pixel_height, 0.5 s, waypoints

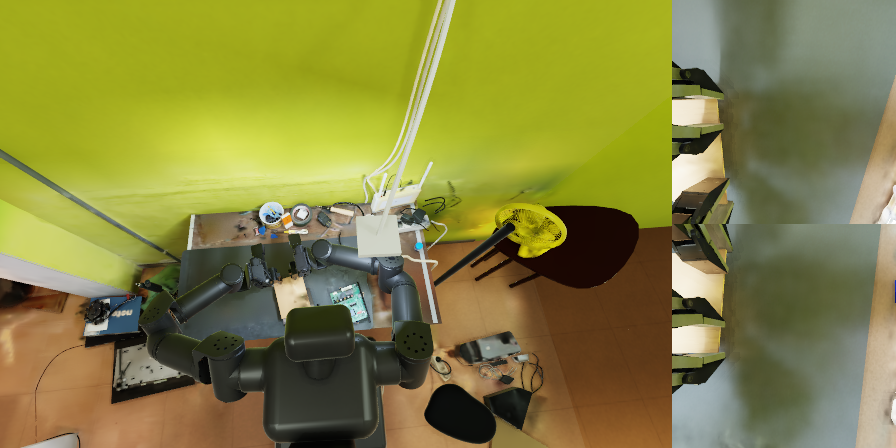R -152 1305 333, -16 99 -5, 95 16 28, 28. L -250 1306 302, 16 99 4, 95 -16 28, 27. Camera 1352, 1 92 40, 100 -1 0

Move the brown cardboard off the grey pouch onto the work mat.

R300259052500529501496 L279259052501528499497
